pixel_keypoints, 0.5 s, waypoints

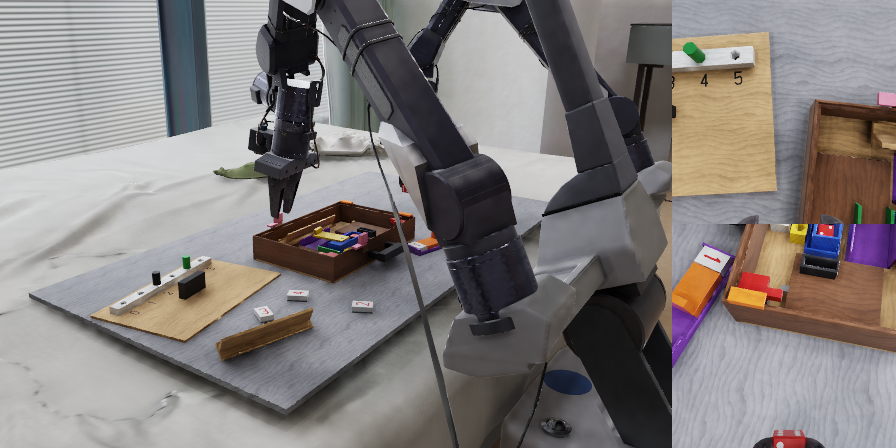R 141 -84 1292, -12 99 8, -91 -14 39, 14. L -86 -28 1036, -16 91 39, 47 -28 84, 29. Camera 436, 0 -95 -32

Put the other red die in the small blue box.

R533366394528468397518465396 L457366500455467502437480498
